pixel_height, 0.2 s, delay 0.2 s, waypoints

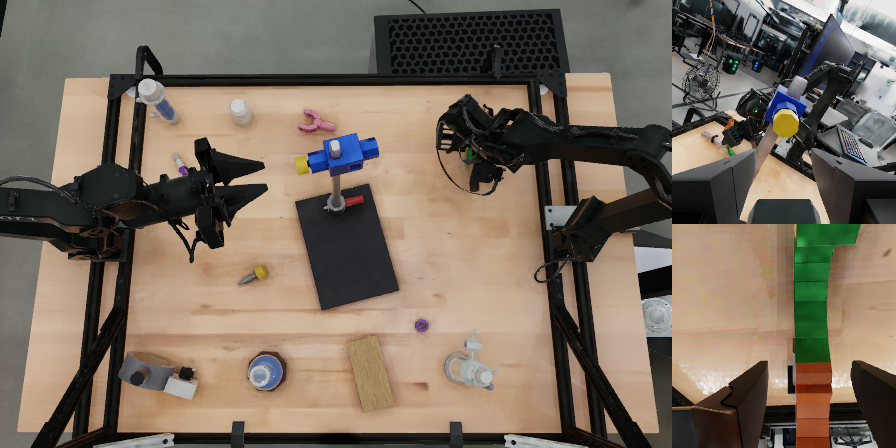R 284 907 388, 6 87 49, -100 1 9, 43. L -116 644 210, 97 0 25, 22 -46 -86, 40. Camera 949, -1 98 21, 100 1 0

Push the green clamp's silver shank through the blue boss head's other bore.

R475134034499499501499 L259178304501500500501
